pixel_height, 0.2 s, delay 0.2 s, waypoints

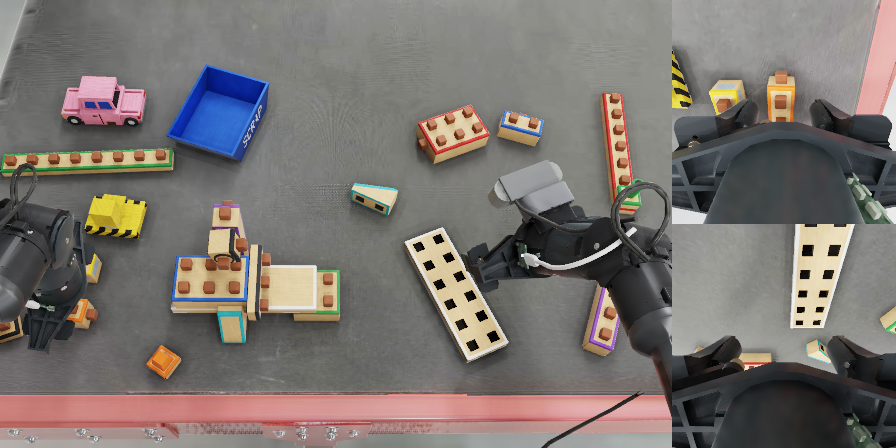R 239 709 344, -20 87 45, -92 0 -40, 83. L -318 776 288, -19 98 4, -8 3 -100, 49. Camera 840, 3 88 47, 100 -3 0

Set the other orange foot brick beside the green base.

R509247132500499500502 L058300062499501508499
